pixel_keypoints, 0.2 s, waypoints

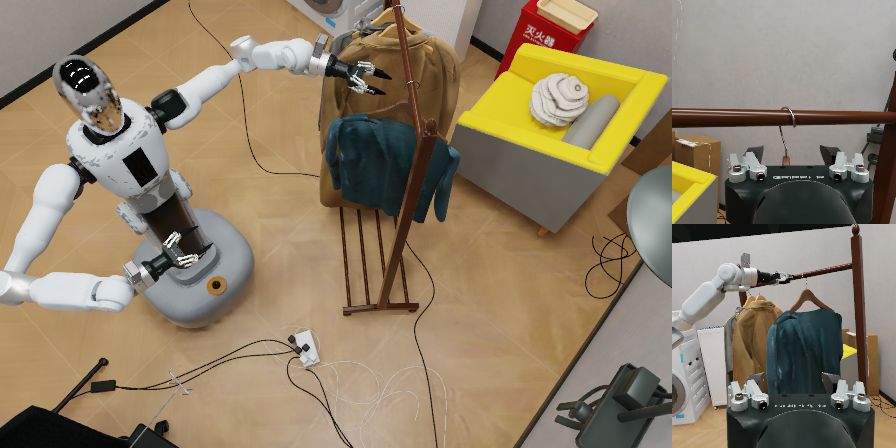R -399 35 1512, 73 -55 41, 66 71 -23, 70. L 155 -427 1550, 94 34 -4, -31 79 -52, 70. Camera 2575, 1 -46 -89

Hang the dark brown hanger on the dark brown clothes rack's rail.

R334552500359500501378535499 L514276502545312502555281504
